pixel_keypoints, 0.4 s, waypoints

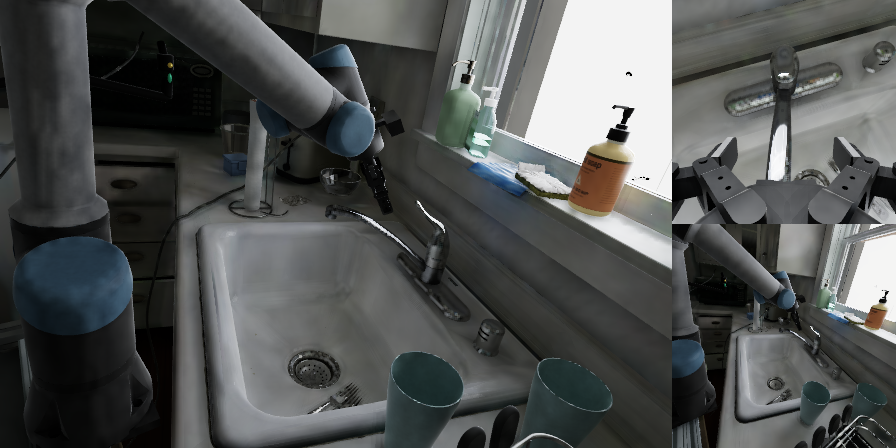R 97 -45 851, 37 84 40, 2 43 -90, 85. Camera 490, 14 -90 -42

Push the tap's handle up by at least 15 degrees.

R538391505555463483559481527
